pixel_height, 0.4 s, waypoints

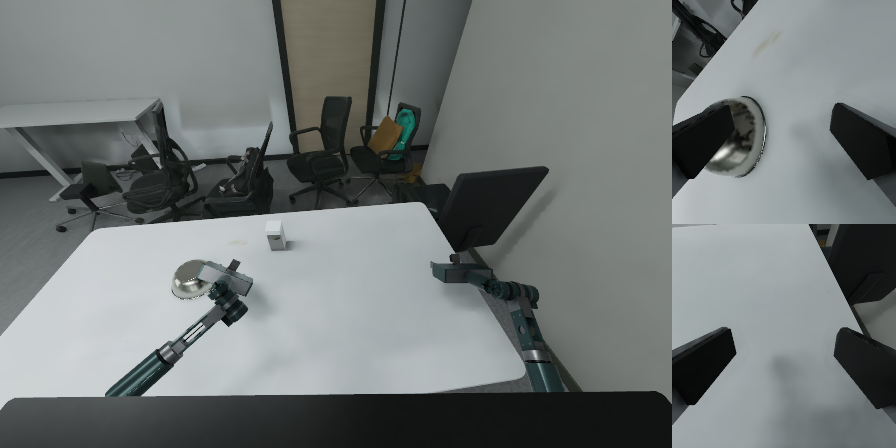R 405 713 500, -2 67 74, 100 2 1, 80. L -377 699 459, -32 69 64, 85 51 -13, 80. Base. Camera 775, 0 70 71, 100 0 0

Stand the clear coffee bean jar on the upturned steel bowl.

R444265062500500500500 L256263066541495468501 B500500501
